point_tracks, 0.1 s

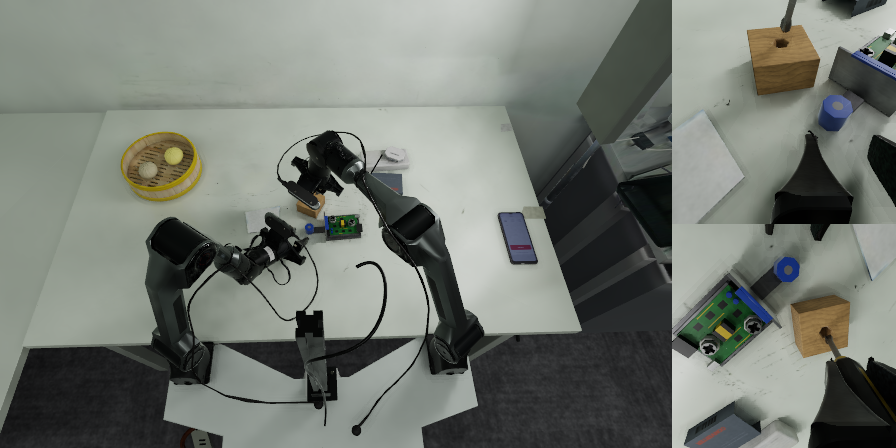R -58 -97 1026, -16 29 94, -83 -56 4, 23. L -103 35 1068, 52 -30 80, 78 54 -30, 41. Camera 972, 1 -50 -87
0: (319.3, 168.2, 0.913)
1: (320.8, 192.1, 1.025)
2: (307.4, 183.0, 1.027)
10: (270.0, 252.6, 0.972)
11: (306.9, 242.9, 1.059)
12: (290.3, 230.7, 1.077)

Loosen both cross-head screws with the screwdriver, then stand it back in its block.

0: (319.1, 168.0, 0.913)
1: (316.9, 189.3, 1.026)
2: (310.7, 185.1, 1.027)
10: (269.9, 252.2, 0.969)
11: (307.5, 242.4, 1.054)
12: (290.7, 229.6, 1.073)
